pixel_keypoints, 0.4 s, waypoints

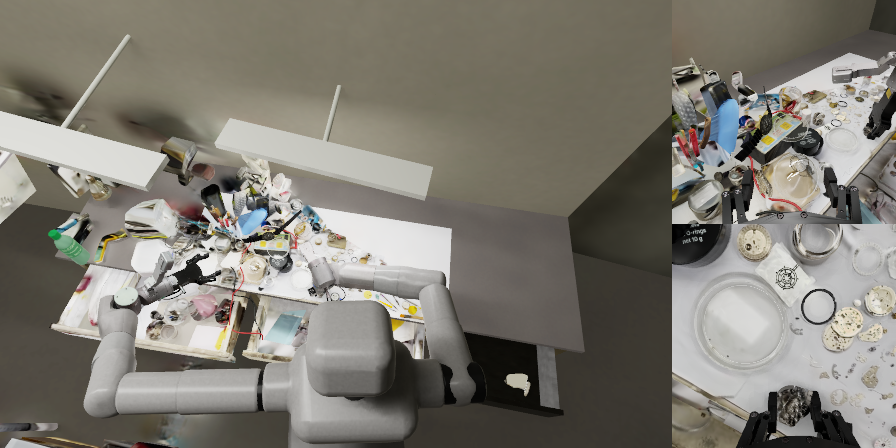R -57 243 1408, -6 37 93, 91 -36 20, 30. L -402 132 1254, 74 -37 57, 63 67 -38, 68. Camera 1357, 0 -50 -87

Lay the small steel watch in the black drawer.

R486586489480601490490595488 L340586500384578498368545501
